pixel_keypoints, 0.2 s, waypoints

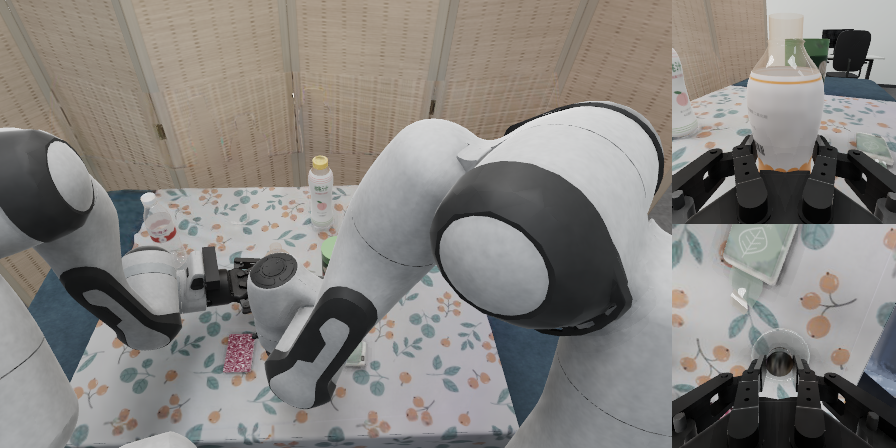R -89 294 828, 0 70 71, 31 68 -67, 27. L -125 123 915, 93 -7 35, 30 68 -67, 51. Camera 832, 0 -70 -71

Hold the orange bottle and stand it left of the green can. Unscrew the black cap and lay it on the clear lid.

R451676496455714486457728508 L386593500444592514441575485
